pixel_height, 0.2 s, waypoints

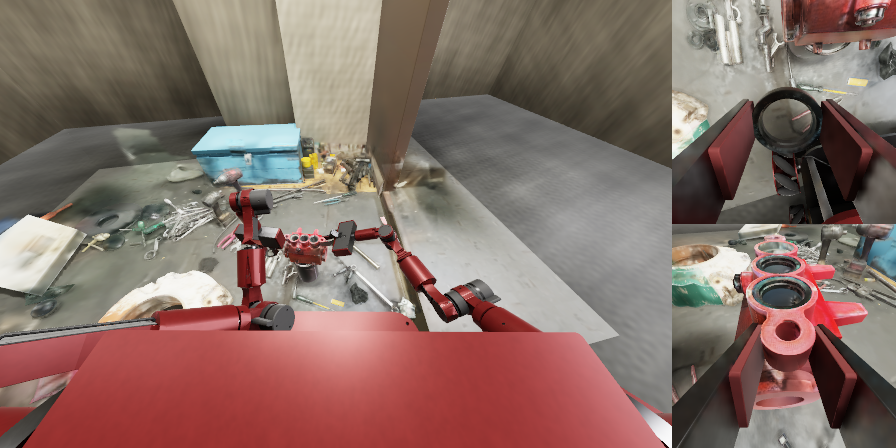R -62 703 510, -86 47 19, 21 0 98, 28. L -274 648 420, 4 100 6, 98 -3 -18, 39. Base. Camera 1046, -1 75 66, 100 1 0

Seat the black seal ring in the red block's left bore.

R324241343500500500490 L279243403502504500494 B500500500
